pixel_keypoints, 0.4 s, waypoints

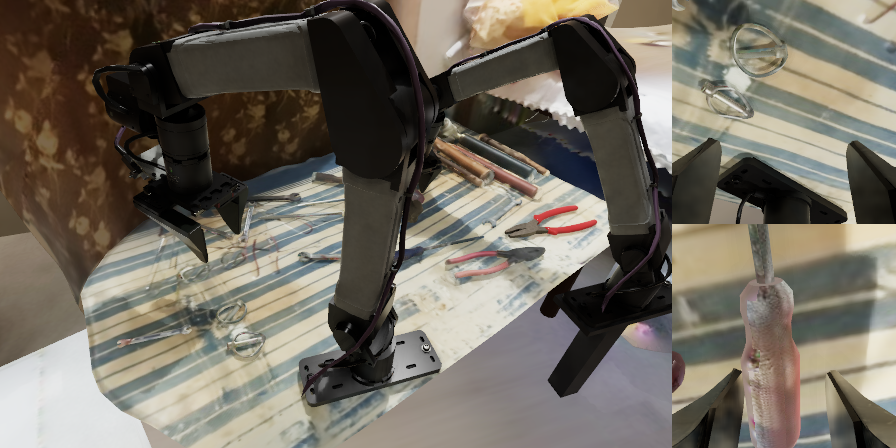R 178 -83 908, -11 55 83, 92 -26 29, 41. L -178 22 582, -13 72 68, 50 -54 68, 66. Camera 523, 0 -78 -63

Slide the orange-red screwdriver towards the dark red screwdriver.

R604349431569408444594399449 L374425500401498502359549497
